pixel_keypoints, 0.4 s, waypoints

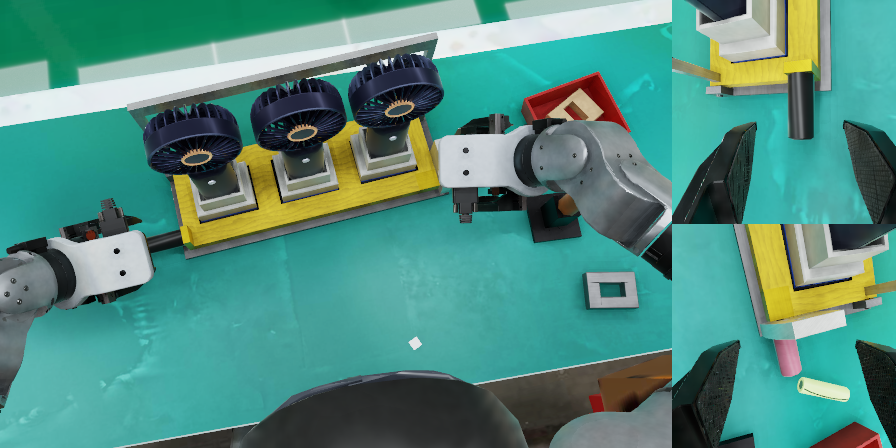R 138 -60 690, -44 -3 90, -3 -100 -5, 63. L -204 26 675, 43 -20 88, 23 97 10, 48. Camera 731, 0 -25 -97

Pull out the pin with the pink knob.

R695357520651463518631352538 L216580499316576500300490499
